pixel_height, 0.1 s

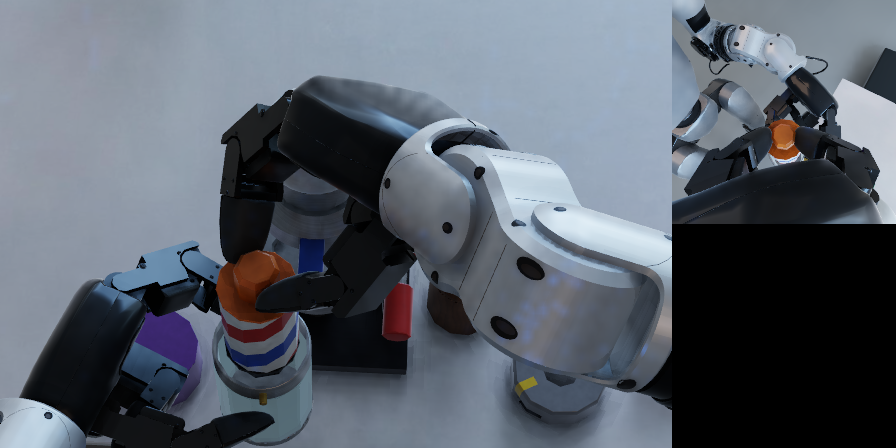R -31 580 275, -55 76 -35, -50 4 87, 18, tips -13 63 126, -14 90 123, -50 35 57. L -42 690 274, 97 26 2, -3 1 100, 51, tips 9 49 127, 11 110 134, 44 38 56. Camera 863, 0 89 46, 100 0 0

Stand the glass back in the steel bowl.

R265279276502499500482i500500500 L253362173500500500455m500500500
